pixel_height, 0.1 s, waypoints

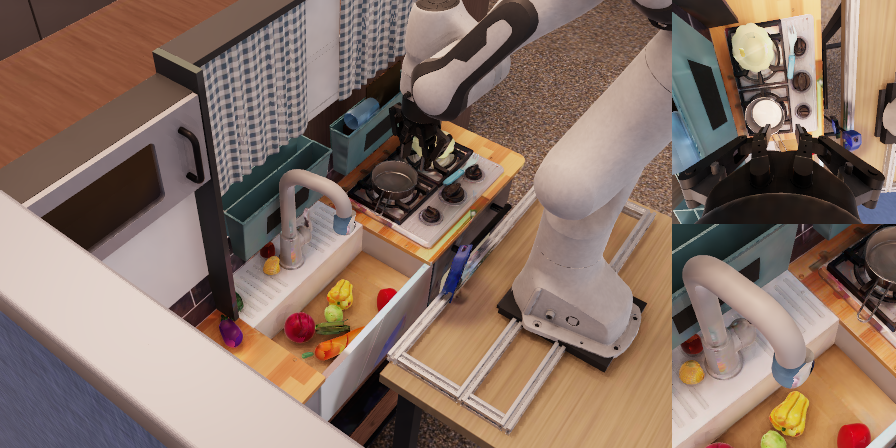R 156 951 1099, -2 100 2, 70 3 -71, 40. Camera 1082, 0 72 69, 100 -1 0

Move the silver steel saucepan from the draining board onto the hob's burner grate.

done
